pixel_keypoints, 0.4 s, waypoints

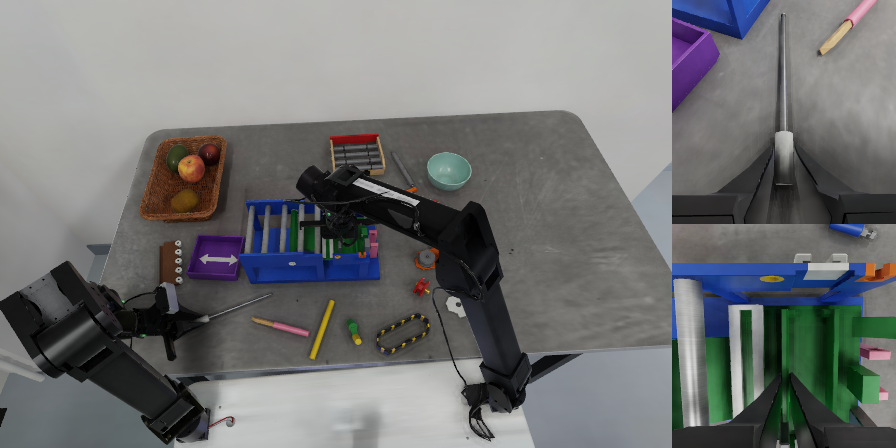R 9 26 917, 2 34 94, 100 -4 0, 5. L -315 221 887, 66 15 74, 41 75 -52, 14. Camera 865, -1 -57 -82

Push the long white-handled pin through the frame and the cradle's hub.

R504489500501517500508516500 L308645489363648494360635486
